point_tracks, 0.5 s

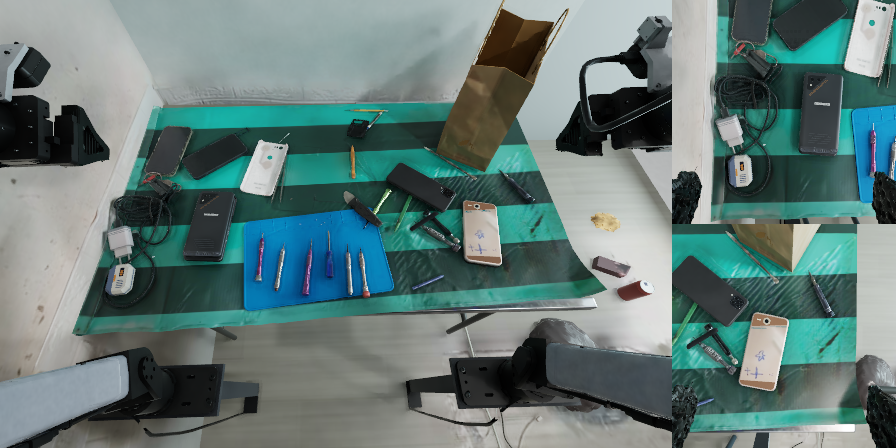R 358 -114 418, 0 3 100, 100 -4 0, 93. L -350 -92 395, 0 4 100, 100 -5 0, 93. Camera 609, 1 -48 -88
0: (703.4, 103.5, 0.298)
1: (556.6, 142.2, 0.418)
2: (639.2, 139.3, 0.418)
10: (-52.9, 117.2, 0.275)
11: (108.9, 150.8, 0.395)
12: (21.0, 154.8, 0.395)

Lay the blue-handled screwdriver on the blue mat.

0: (710.0, 101.4, 0.292)
1: (557.0, 138.9, 0.410)
2: (639.5, 135.4, 0.413)
10: (-53.0, 117.1, 0.275)
11: (109.0, 150.7, 0.395)
12: (20.6, 154.7, 0.395)
